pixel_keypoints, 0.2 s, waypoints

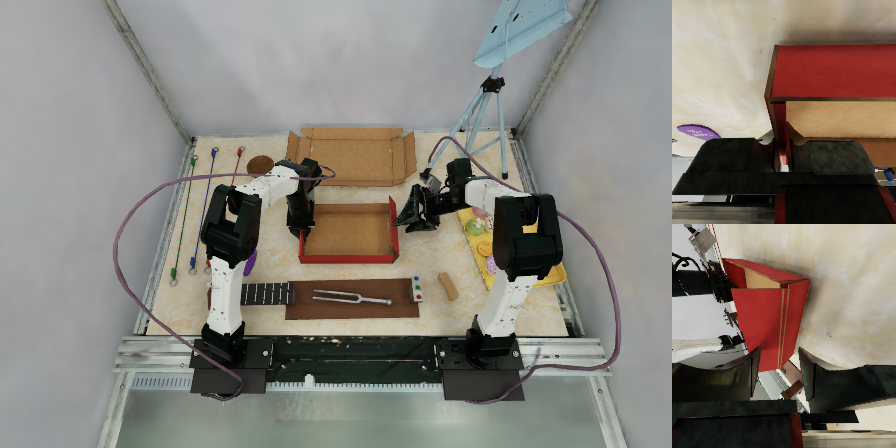R 191 1 1008, -75 19 63, 65 34 67, 58. L -98 43 1067, 5 55 84, 100 0 -6, 8. Camera 960, -4 -50 -87

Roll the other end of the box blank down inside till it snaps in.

R598493511551499507567516510 L462488500471521500465521500
